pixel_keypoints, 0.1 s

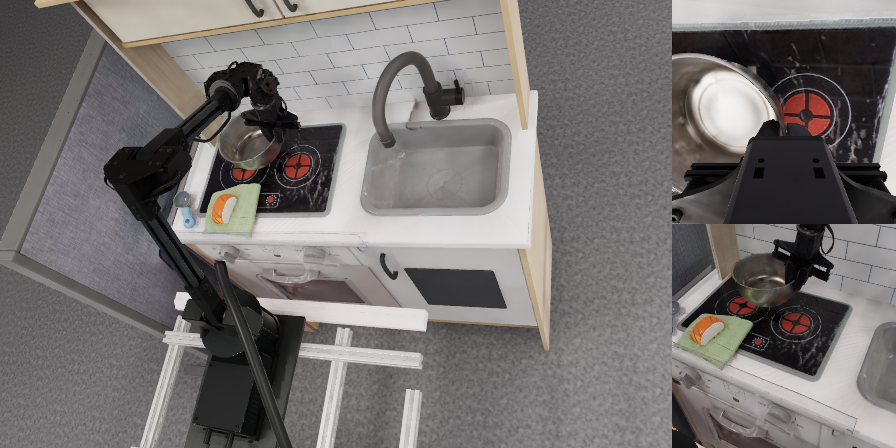R -105 -157 1053, 17 45 88, 97 10 -24, 5. Camera 914, -36 -44 -83

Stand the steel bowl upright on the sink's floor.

R420301498435366497446367499
